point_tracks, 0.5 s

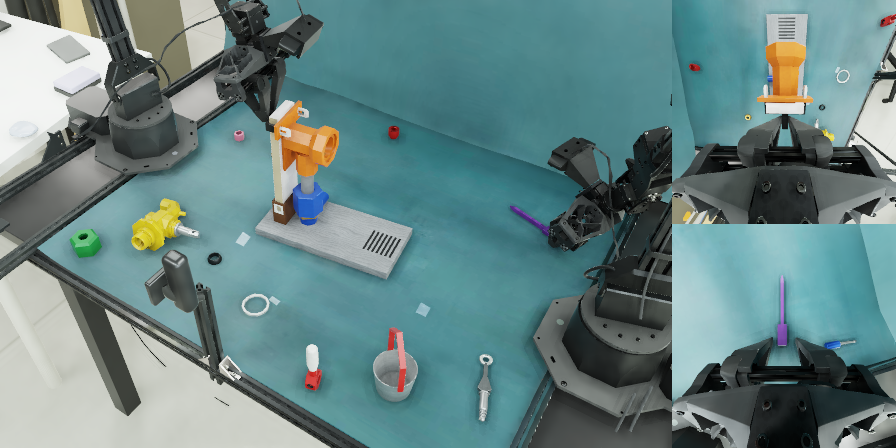R 395 15 1119, -29 36 89, 77 -45 44, 39. L -111 -181 1021, 19 76 62, -43 63 -65, 9. Camera 796, 0 -73 -69
0: (607.0, 206.0, 1.013)
1: (550.7, 240.1, 1.106)
2: (571.4, 224.8, 1.132)
10: (246.3, 40.0, 0.946)
11: (262.1, 115.4, 1.011)
12: (271.2, 106.1, 1.030)

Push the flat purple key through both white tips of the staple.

0: (604.7, 208.9, 1.016)
1: (546.9, 242.2, 1.107)
2: (567.8, 228.7, 1.134)
10: (246.1, 39.2, 0.945)
11: (264.5, 113.5, 1.011)
12: (270.8, 107.1, 1.024)
